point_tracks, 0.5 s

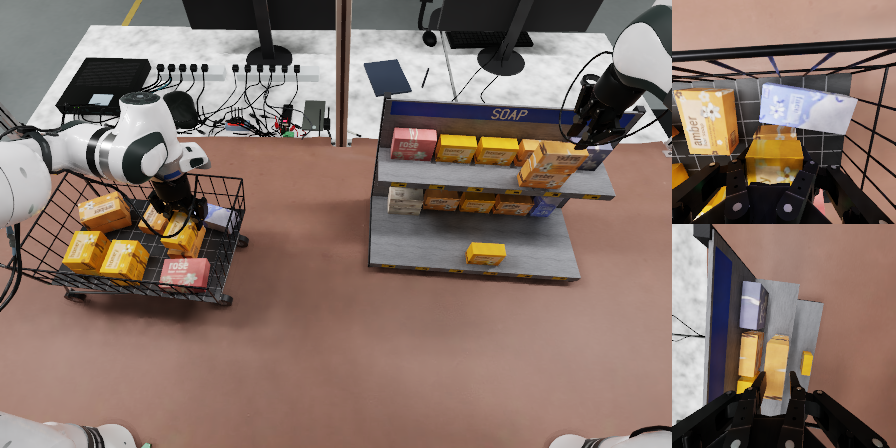R 513 -182 810, -1 50 87, 8 86 -50, 35. L -381 1 978, -3 67 74, 98 15 -10, 63. Camera 1011, 0 -54 -84
0: (615.2, 92.9, 0.706)
1: (573.5, 128.6, 0.823)
2: (583.8, 148.0, 0.796)
10: (173.8, 189.5, 0.889)
11: (202.5, 226.7, 0.974)
12: (171.7, 221.9, 0.982)

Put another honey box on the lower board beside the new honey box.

0: (620.6, 102.8, 0.679)
1: (572.2, 137.0, 0.796)
2: (592.7, 155.3, 0.775)
10: (173.1, 177.0, 0.818)
11: (197.4, 216.8, 0.905)
12: (183.8, 210.6, 0.918)
